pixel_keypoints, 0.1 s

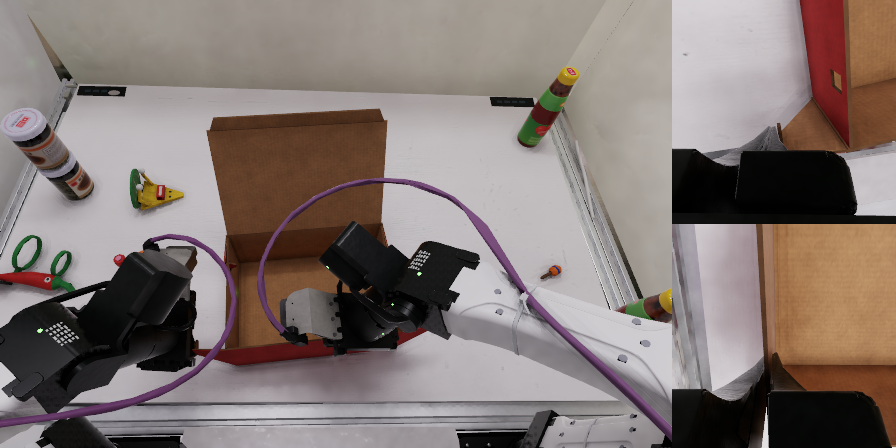R 35 175 625, -41 50 76, -11 -86 50, 2. L -212 180 605, 13 11 99, 99 0 -13, 0. Camera 702, 4 -51 -86

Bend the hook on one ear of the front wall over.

R564633501527683505525666502 L308705494365678495352678495
